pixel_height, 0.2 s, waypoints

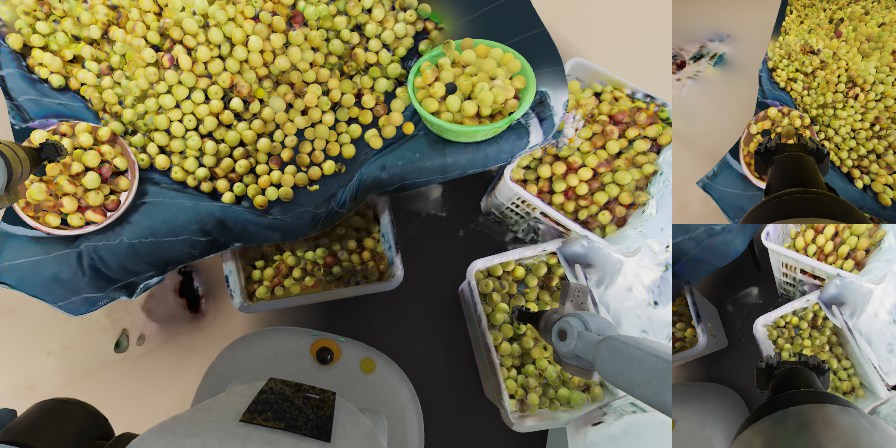R 425 1052 53, 4 98 20, 98 0 -22, 34. L -533 799 337, -18 87 46, 93 0 36, 33. Camera 1357, 0 97 24, 100 0 0

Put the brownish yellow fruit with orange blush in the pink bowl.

R521311306499500500501 L053152558500500500495
